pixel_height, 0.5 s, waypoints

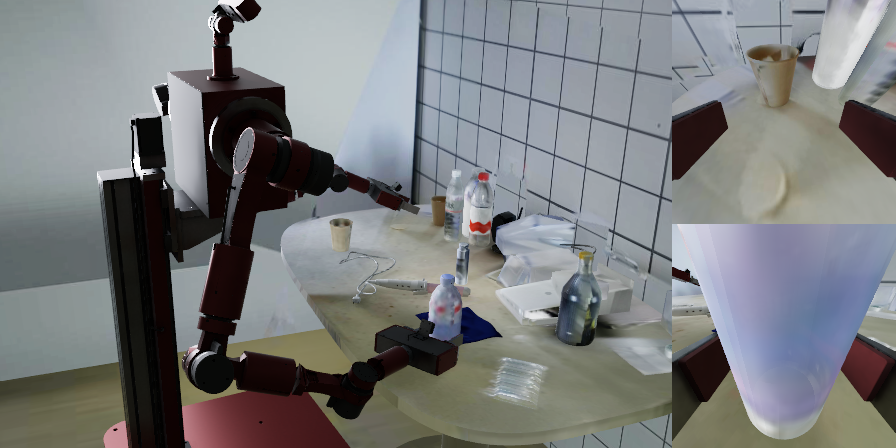R 237 796 1466, 64 11 76, 77 -1 -64, 72. L 241 779 2313, 87 44 22, 24 0 -97, 92. Base. Head 0 49. Camera 860, 0 34 94, 100 0 0

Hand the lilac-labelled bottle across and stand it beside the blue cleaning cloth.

R443338055500500499460 L412204079500495500500 E500500
